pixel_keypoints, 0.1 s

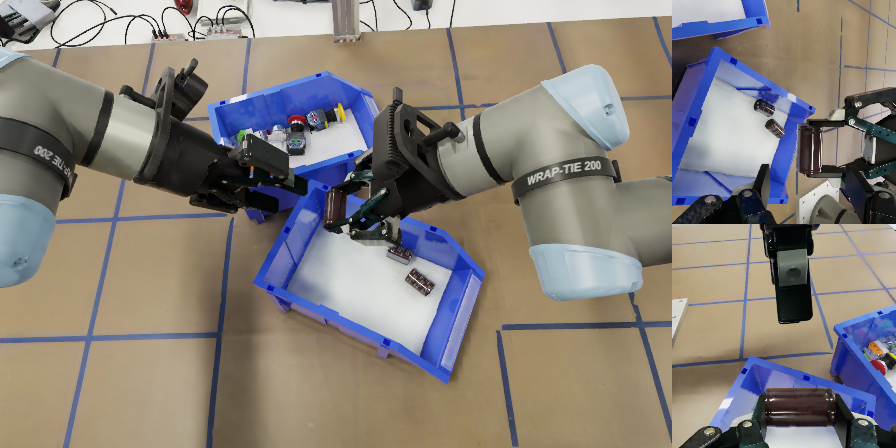R 3 -19 565, -71 26 65, 6 -90 43, 52. L -61 -35 531, 76 25 60, 65 -32 -69, 61. Camera 766, -5 -41 -91

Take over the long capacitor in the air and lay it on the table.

R575425503499491512498458481 L370415517481441504447476503
